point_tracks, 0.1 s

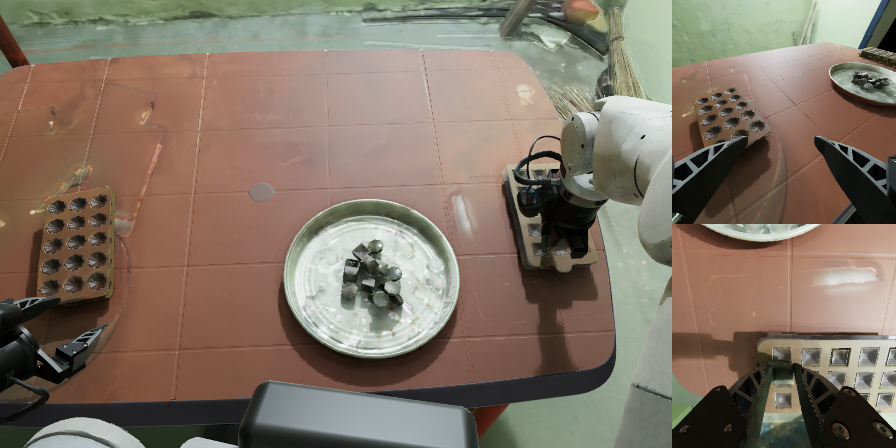R 348 28 912, 0 53 85, -4 -85 53, 24. L -371 134 799, 40 -29 87, 87 41 -26, 82. Camera 856, 0 -52 -85
0: (578.4, 199.7, 0.810)
1: (554.8, 253.6, 0.901)
2: (548.2, 229.8, 0.924)
10: (-4.3, 361.0, 0.695)
11: (101.5, 335.0, 0.786)
12: (47.1, 302.3, 0.813)

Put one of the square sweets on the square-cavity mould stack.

0: (575.6, 202.0, 0.816)
1: (550.3, 248.4, 0.913)
2: (547.4, 237.7, 0.924)
